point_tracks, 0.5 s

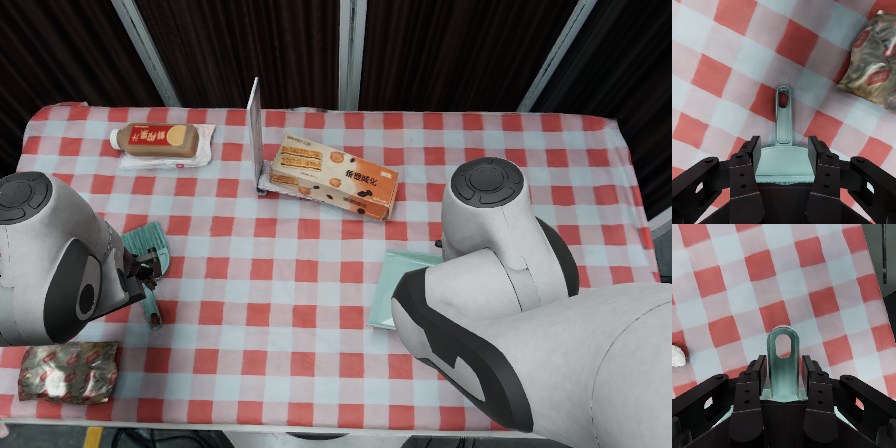R 209 114 780, 19 48 86, -30 86 -41, 33. L -325 103 817, -1 40 92, -91 38 -17, 44. Camera 872, 1 -40 -92
0: (476.4, 267.0, 0.677)
1: (476.0, 283.2, 0.791)
2: (469.4, 315.1, 0.769)
10: (101.7, 263.8, 0.707)
11: (113.1, 296.7, 0.812)
12: (152.3, 280.5, 0.823)

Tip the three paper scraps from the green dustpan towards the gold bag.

0: (437.6, 297.6, 0.681)
1: (427.2, 313.4, 0.794)
2: (426.9, 326.1, 0.786)
